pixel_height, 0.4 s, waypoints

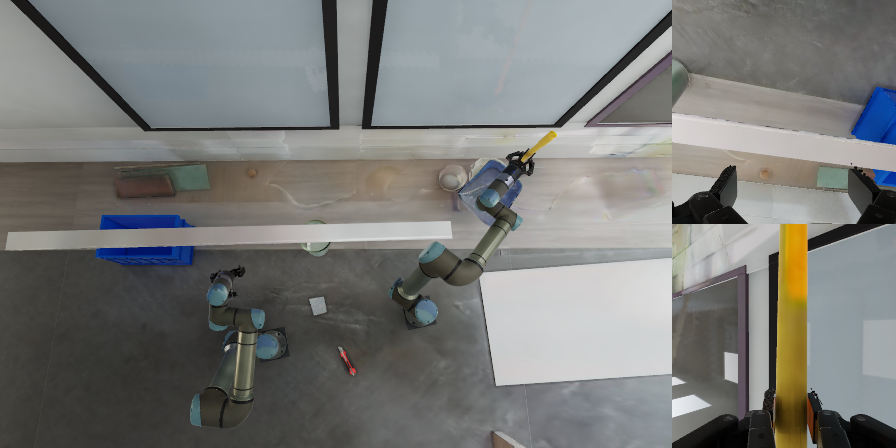R 845 1676 764, 68 3 73, -73 0 68, 28. L -528 1825 262, -11 88 47, -98 -1 -22, 88. Camera 2380, -2 97 25, 100 2 0

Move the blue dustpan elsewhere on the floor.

R558173684500525501472
